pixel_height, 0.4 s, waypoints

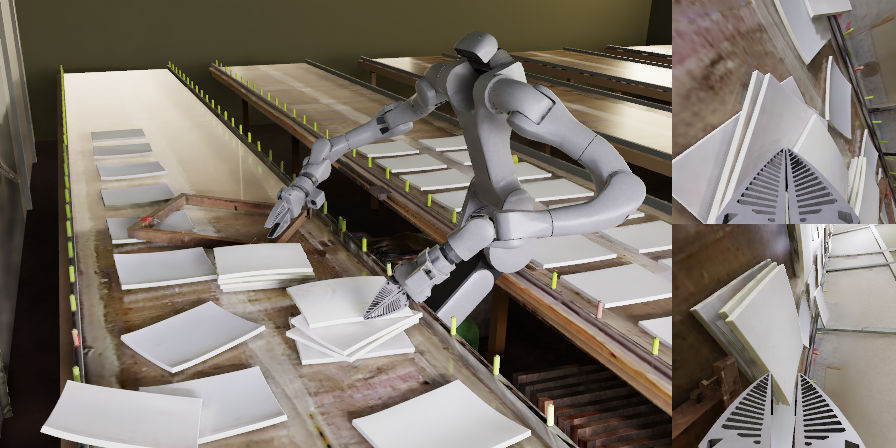R -200 777 2077, -41 35 -84, -15 -94 -31, 31. L 77 799 1552, -74 67 7, -62 -72 32, 0. Camera 875, 0 34 94, 100 0 0

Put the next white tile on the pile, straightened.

R288229114502499498507 L369315075500500500500
